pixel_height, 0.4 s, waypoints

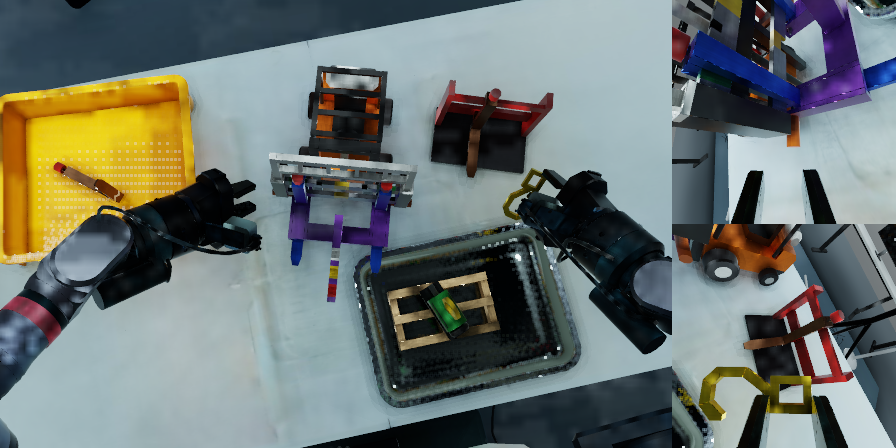R 316 824 230, -38 55 74, 37 -64 67, 31. L -142 864 225, 69 55 46, -7 69 -72, 27. Camera 992, 0 98 21, 100 0 0

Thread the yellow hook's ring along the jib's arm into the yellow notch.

R523197216529491488469 L246198128500500500501
